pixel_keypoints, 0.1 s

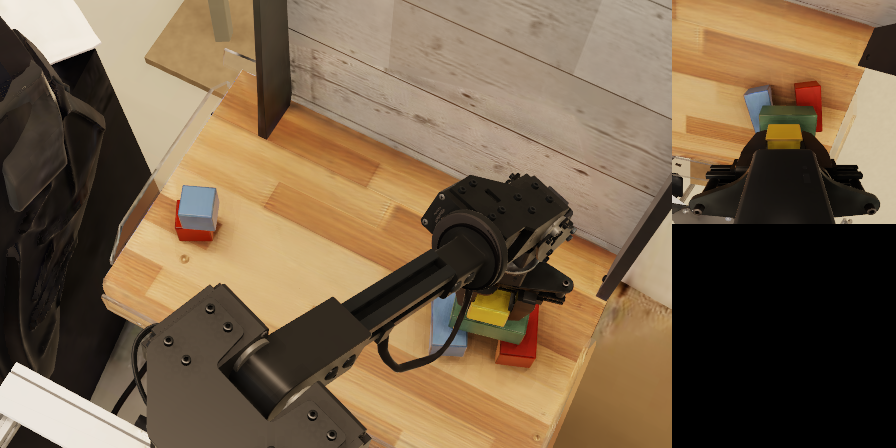R 120 56 820, -1 41 91, 97 23 -9, 29. Camera 870, 0 -40 -92

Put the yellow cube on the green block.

R685515497637597498685615499
